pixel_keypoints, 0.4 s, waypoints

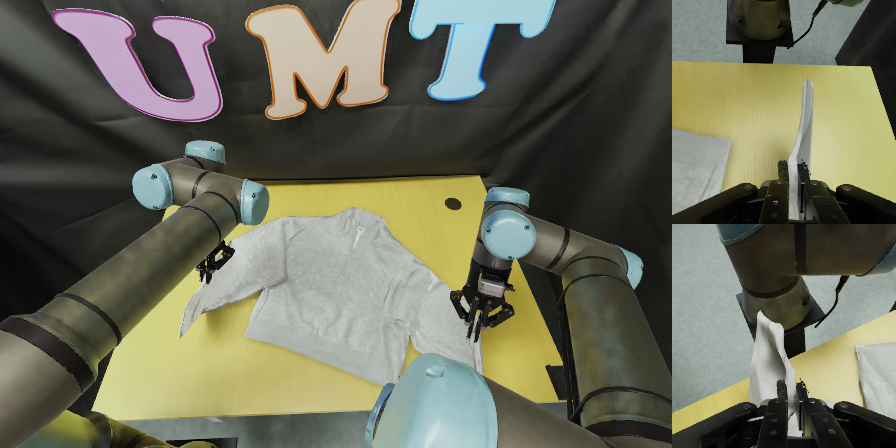R 305 242 710, -10 95 29, -93 -20 32, 9. L -318 127 779, -17 89 42, -98 -15 -8, 9. Camera 901, 1 -61 -79

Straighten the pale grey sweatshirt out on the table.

R583608594590670596583666601 L430563566412610566419612574
